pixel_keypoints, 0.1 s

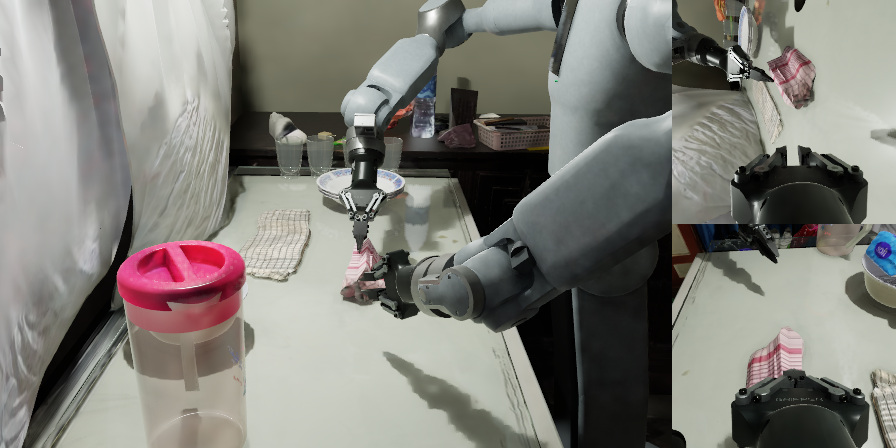R 43 45 1197, -8 93 -36, -99 -4 12, 0. L 44 91 974, -44 9 90, 21 98 1, 15. Camera 553, 0 -93 -38

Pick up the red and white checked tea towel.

R528451500531540500518539500 L572590500532609500527570500
